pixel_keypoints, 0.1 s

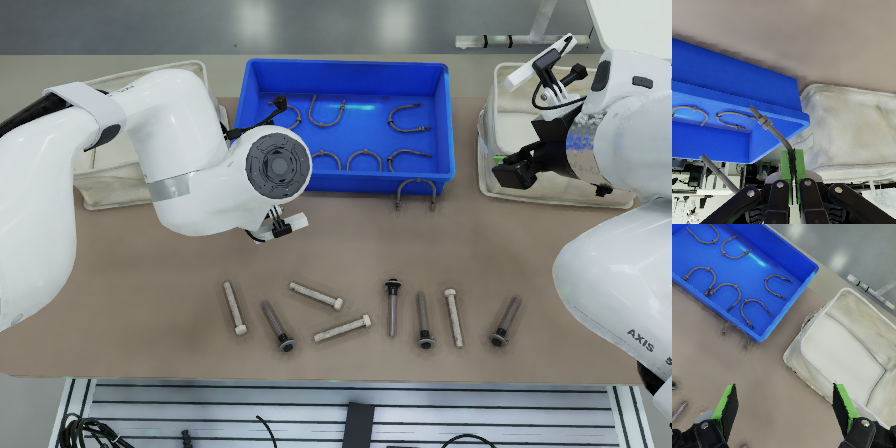R 253 -109 702, -13 -18 97, 81 -59 0, 86. L -147 -100 871, -25 -10 96, -90 38 -20, 5. Camera 853, -2 -49 -87

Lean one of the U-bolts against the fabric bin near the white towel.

R740384500656414500722342500 L404427500391422498402418498
